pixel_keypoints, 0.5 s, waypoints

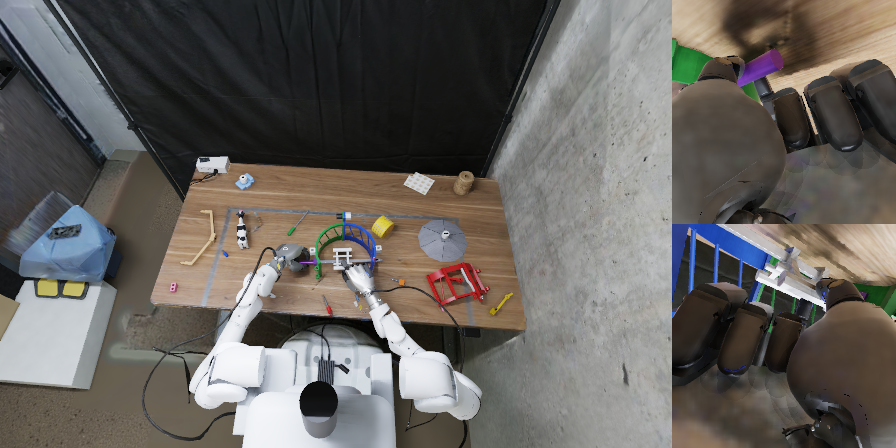R 29 176 1442, -23 -20 95, 4 98 22, 11, tips -67 -153 227, -66 -171 228, -31 -138 134, -12 -143 127, 7 -146 125. L -115 158 1479, 38 46 80, -2 -86 51, 14, tips -49 158 217, -49 182 219, -18 147 127, 0 153 117, 17 159 112. Camera 1378, 1 -51 -86

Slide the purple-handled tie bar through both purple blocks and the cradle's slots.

R515581500507556498507576502t493511503i496488503l500500500 L458540500472554498472561503t500500500i500500500r500500500
